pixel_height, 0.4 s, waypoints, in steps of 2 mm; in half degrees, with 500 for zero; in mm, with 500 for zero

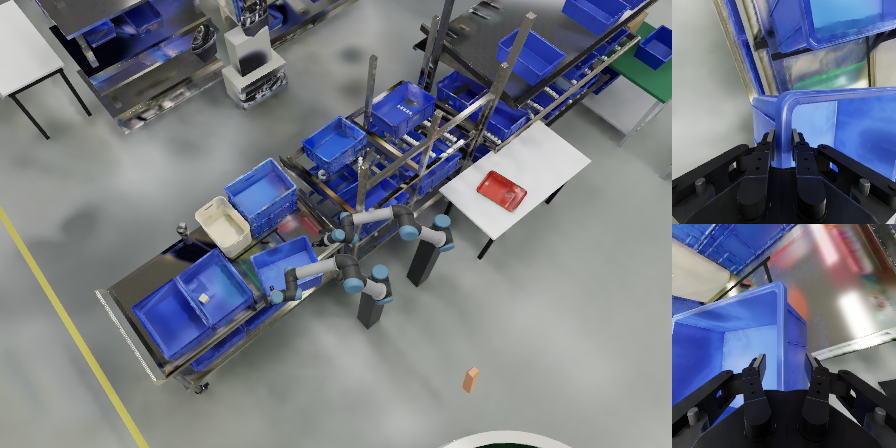R -100 3067 1391, -52 84 11, 82 47 32, 47. L -379 3101 1050, -18 91 37, -37 -41 84, 17. Camera 3835, 1 89 45, 100 -1 0

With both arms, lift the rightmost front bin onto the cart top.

R317246386500500500499 L274294367500500500483
